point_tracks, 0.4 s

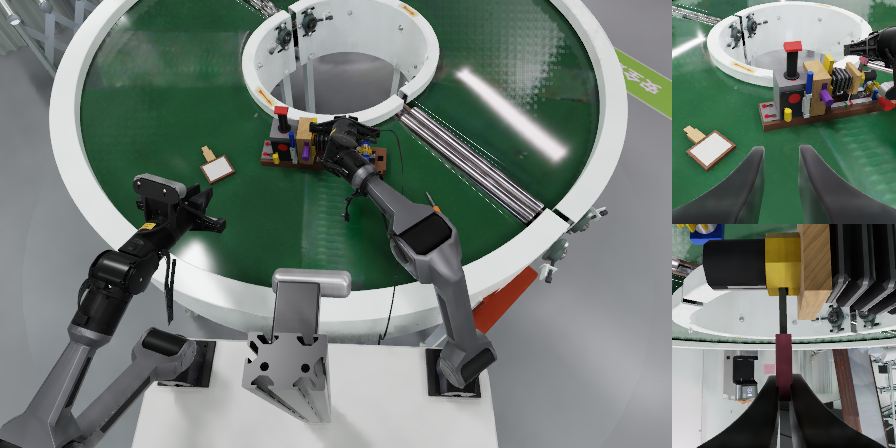R 26 -253 991, 9 -53 84, -99 -9 5, 8. L -252 -59 755, 28 -60 75, 95 27 -14, 21. Camera 921, 1 -47 -88
0: (343.0, 138.1, 0.890)
1: (352.2, 121.6, 0.990)
2: (341.1, 120.7, 0.992)
10: (162.7, 231.6, 0.665)
11: (211.4, 195.5, 0.752)
12: (191.6, 189.8, 0.758)

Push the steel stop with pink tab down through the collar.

0: (342.8, 139.1, 0.893)
1: (350.5, 122.5, 0.994)
2: (342.5, 121.9, 0.995)
10: (162.7, 231.6, 0.665)
11: (211.5, 195.5, 0.752)
12: (191.3, 189.7, 0.758)
